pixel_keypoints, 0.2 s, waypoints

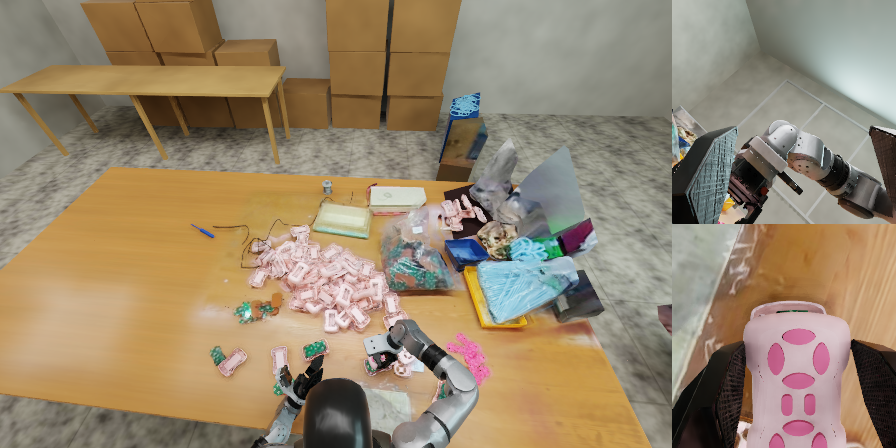R 124 424 932, -43 71 55, -26 -69 68, 51. L -45 387 819, 56 -83 -6, 2 9 -100, 65. Camera 1036, -3 -69 -72

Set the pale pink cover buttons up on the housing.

R561676503543710523539695493 L459760498483723493484695504
